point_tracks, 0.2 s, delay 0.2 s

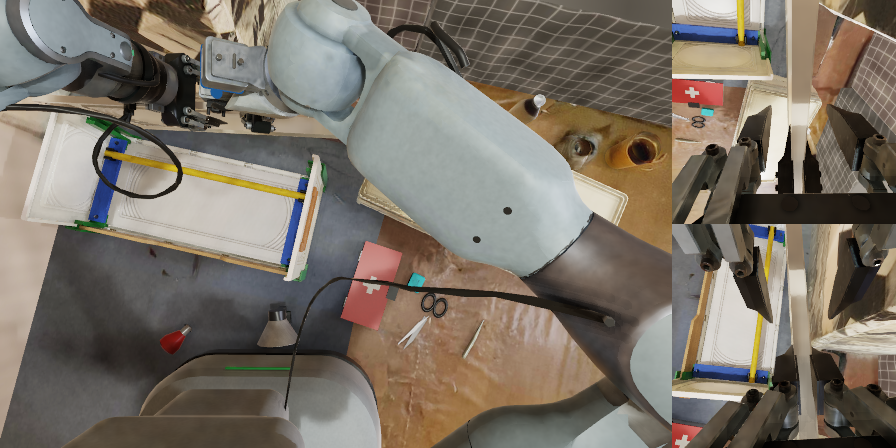R -147 -180 594, -45 -11 88, 6 -99 -10, 9. L -179 -183 589, 31 -7 95, 6 -99 -10, 45. Camera 1137, -2 -9 -100
0: (264.6, 95.9, 0.487)
1: (242.9, 119.8, 0.595)
2: (243.4, 101.0, 0.592)
10: (166.1, 86.4, 0.475)
11: (222.8, 86.1, 0.585)
12: (221.7, 128.4, 0.592)

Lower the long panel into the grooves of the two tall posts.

0: (264.7, 95.9, 0.487)
1: (243.0, 116.8, 0.595)
2: (243.4, 103.9, 0.593)
10: (171.7, 89.7, 0.482)
11: (226.3, 103.3, 0.595)
12: (225.9, 116.2, 0.597)
